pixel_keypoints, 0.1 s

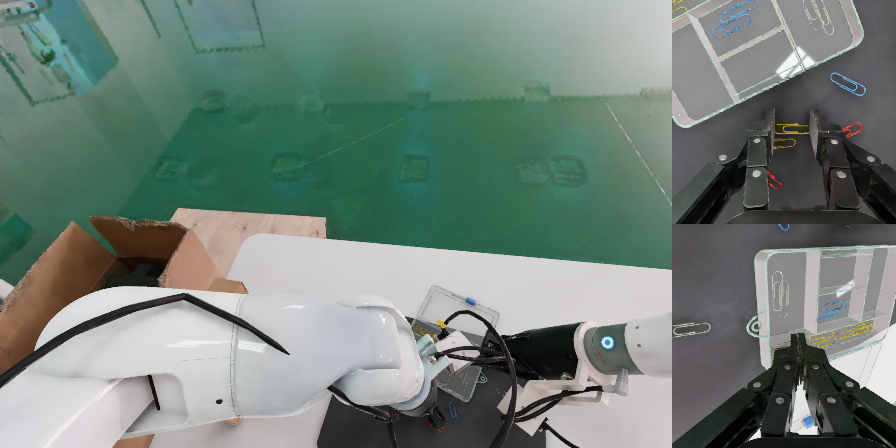R 255 250 641, -32 38 87, -79 -62 -2, 0. L 158 316 625, 32 51 80, 53 60 -60, 29. Camera 713, -12 -64 -76

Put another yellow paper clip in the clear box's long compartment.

R688697500641707500633698500 L578747500590767514583752487
